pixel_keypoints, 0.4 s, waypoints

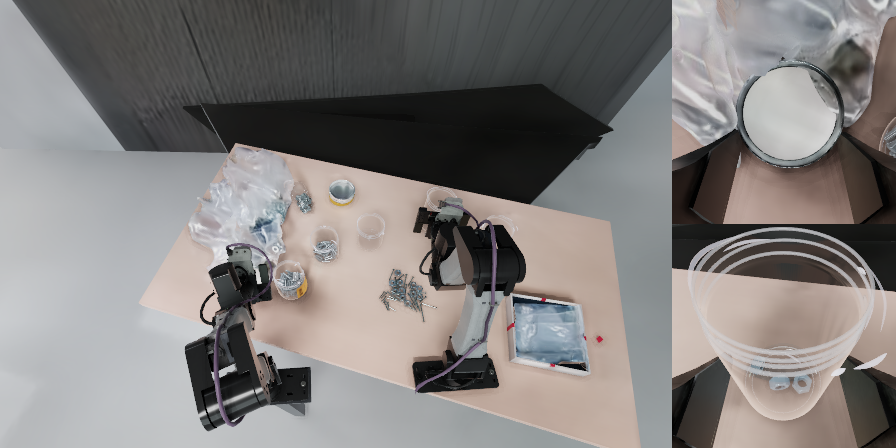R 305 -28 1055, 14 -77 63, 99 11 -9, 87. L -242 176 999, -5 -28 96, 99 -10 3, 80. Camera 954, -2 -53 -85

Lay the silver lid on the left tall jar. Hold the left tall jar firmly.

R602534500587485499614488501 L407624500429589500402594500
